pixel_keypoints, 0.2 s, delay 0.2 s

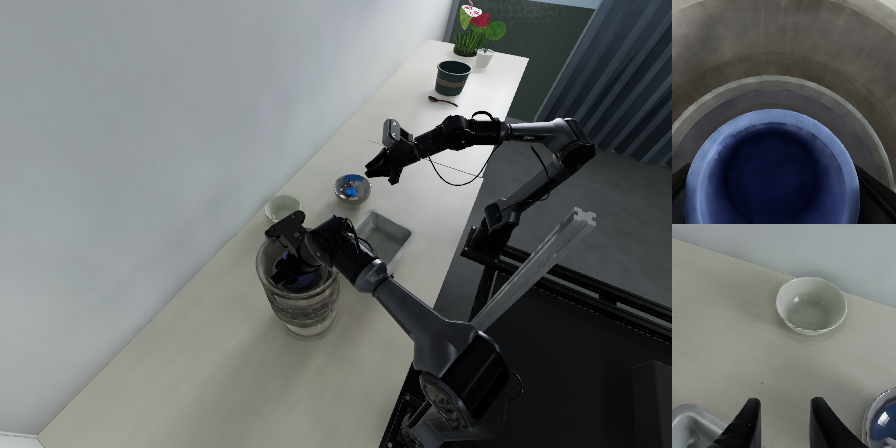R 95 -148 801, -79 28 55, 15 -78 61, 21. L -86 89 672, -32 28 90, 75 -51 43, 66. Camera 837, 0 -64 -77

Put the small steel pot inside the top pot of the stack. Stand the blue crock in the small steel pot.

R579387518538421515540405521 L475551528470559510455575537
